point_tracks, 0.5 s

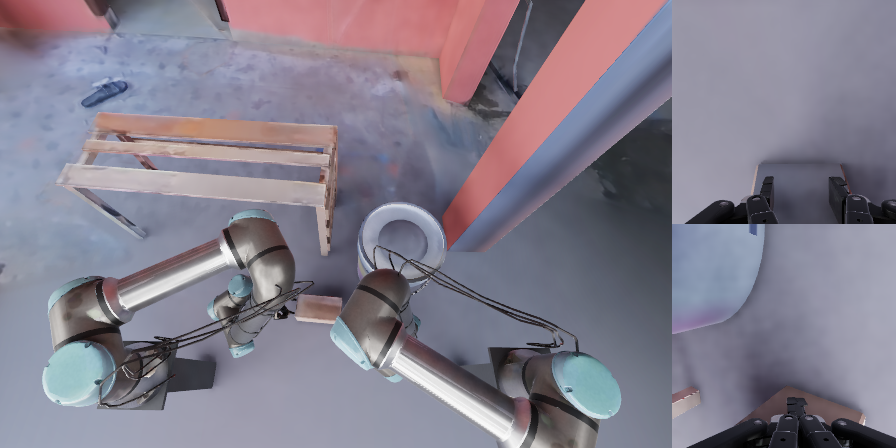R 42 353 1253, -21 -16 96, -7 99 15, 0. L -179 335 1269, 46 43 78, 9 -89 44, 48. Camera 1339, 0 -44 -90
0: (354.4, 326.0, 1.137)
1: (346.5, 309.4, 1.252)
2: (346.1, 314.2, 1.255)
10: (274.1, 299.0, 1.176)
11: (293.4, 297.8, 1.284)
12: (290.8, 314.7, 1.254)

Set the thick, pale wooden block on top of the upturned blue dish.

0: (352.6, 325.8, 1.138)
1: (344.9, 309.3, 1.252)
2: (344.5, 314.0, 1.255)
10: (276.0, 298.8, 1.176)
11: (295.4, 297.5, 1.284)
12: (292.9, 314.6, 1.254)
